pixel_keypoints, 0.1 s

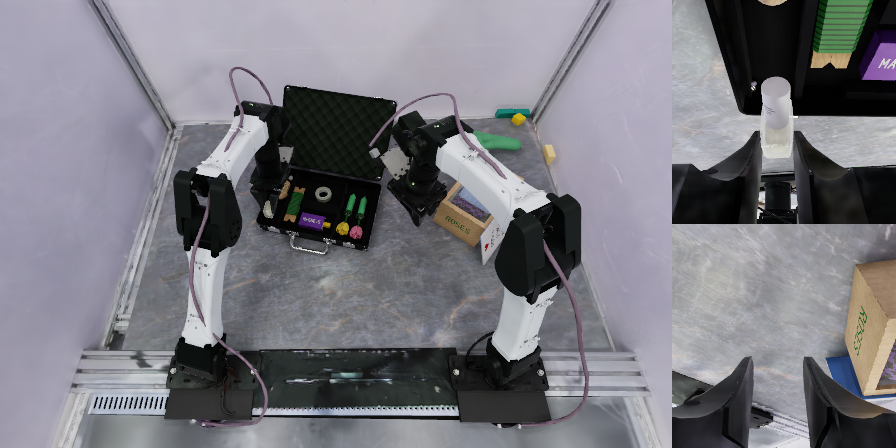R 193 -23 836, -2 41 91, 75 -60 29, 36. L -169 -47 924, -2 59 81, 97 20 -12, 21. Camera 859, -3 -49 -87

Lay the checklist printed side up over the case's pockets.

R598446500574497499593473501 L425415496436464501429462499
